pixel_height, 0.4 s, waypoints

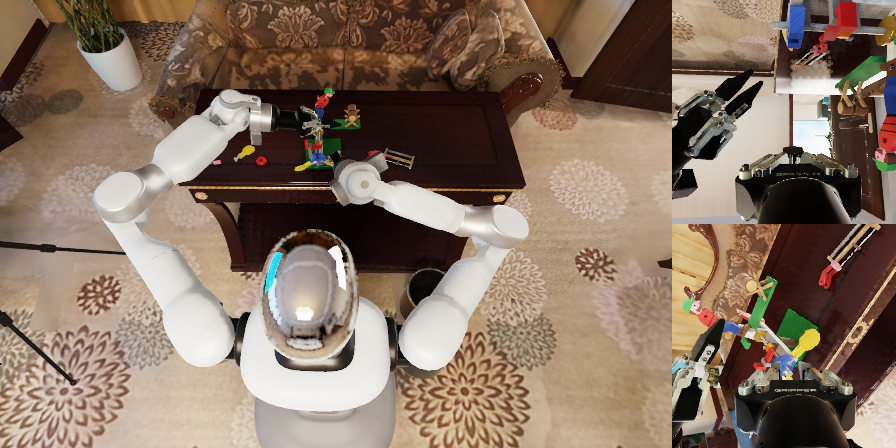R -4 881 713, -22 64 73, 44 74 -52, 26. L 13 789 771, 97 22 10, -10 2 99, 0. Camera 1054, 1 87 49, 100 -1 0

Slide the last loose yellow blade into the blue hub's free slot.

R332161174500501501501 L326127243492496511533
